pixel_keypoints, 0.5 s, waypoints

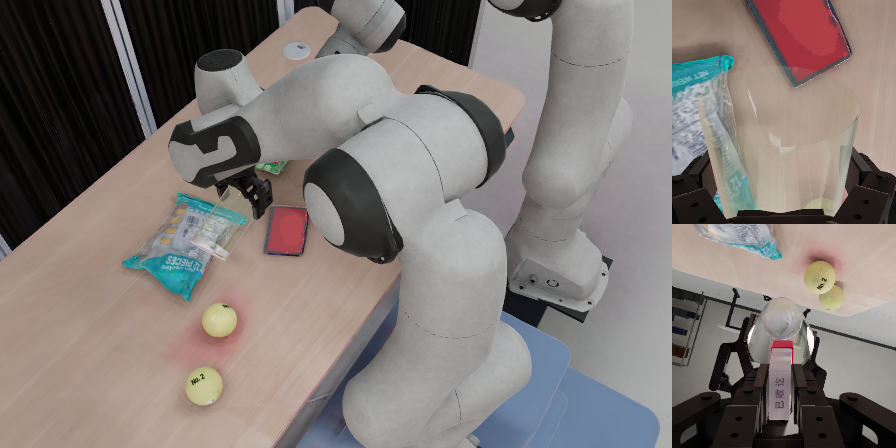R -88 -178 1278, -52 82 -24, 85 52 -8, 14. L -178 -38 1235, -1 63 77, 83 43 -34, 72. Camera 1135, 0 -60 -80

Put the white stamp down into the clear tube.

R467333485431403485439411486 L399402500416479506395462494
